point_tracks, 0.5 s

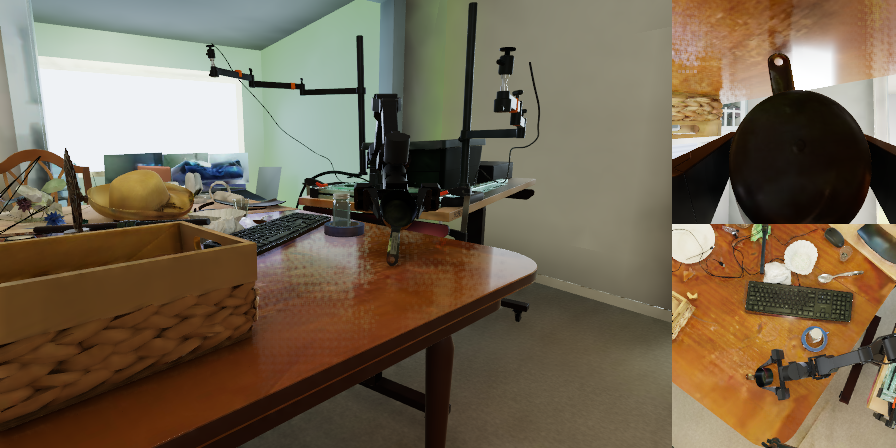R 128 -21 840, -8 56 -82, 100 1 -9, 73. Camera 229, 0 -98 -19
0: (395.4, 186.0, 0.939)
1: (375.3, 213.8, 0.844)
2: (420.4, 214.1, 0.836)

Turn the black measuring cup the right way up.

0: (394.5, 193.3, 0.963)
1: (375.2, 230.0, 0.885)
2: (416.7, 230.5, 0.876)
